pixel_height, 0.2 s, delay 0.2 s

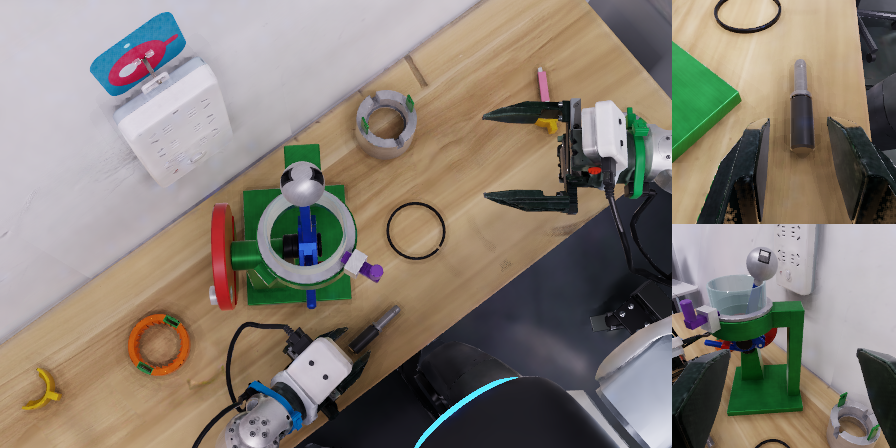R 154 803 237, -100 4 2, 2 1 100, 70. L 18 1015 73, 64 49 58, 68 -1 -74, 31. Camera 1050, 0 98 21, 100 0 0

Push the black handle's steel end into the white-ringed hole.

R499157247500500500501 L360342008500500501501
